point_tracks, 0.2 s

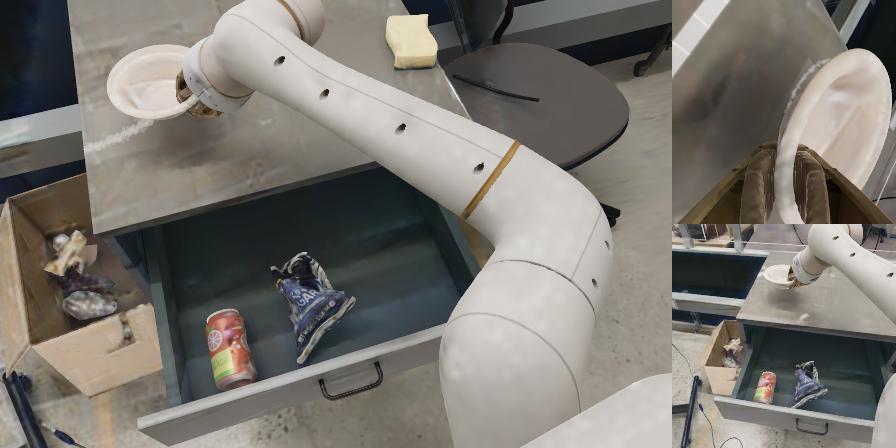R -213 -179 807, -55 10 83, -65 -68 -34, 6. Camera 682, 0 -52 -86
0: (221.0, 75.5, 0.707)
1: (196.9, 108.7, 0.811)
2: (183.9, 95.4, 0.803)

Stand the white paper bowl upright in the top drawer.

0: (222.7, 73.5, 0.703)
1: (197.7, 106.6, 0.806)
2: (185.2, 93.6, 0.798)
